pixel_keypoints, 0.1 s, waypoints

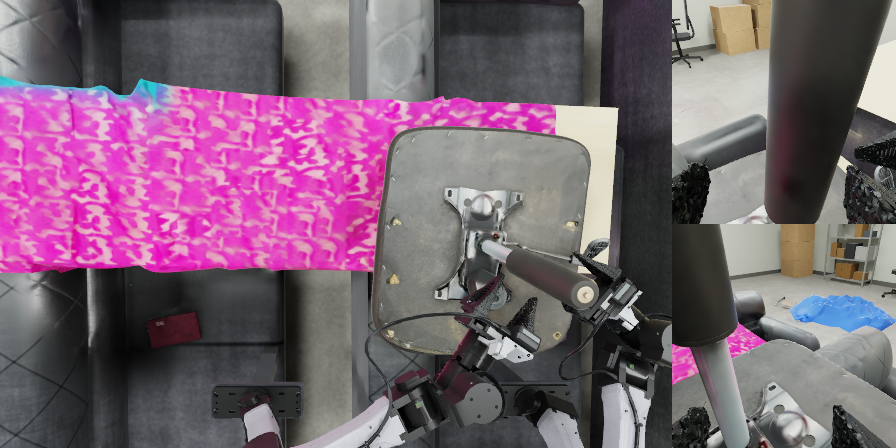R 413 81 956, -75 -66 0, 66 -75 1, 60. L 285 109 855, 56 -82 9, 82 57 12, 66. Camera 1211, 4 4 -100

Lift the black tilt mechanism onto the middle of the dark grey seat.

R766629530702604521728546520 L634689543694621526658581523
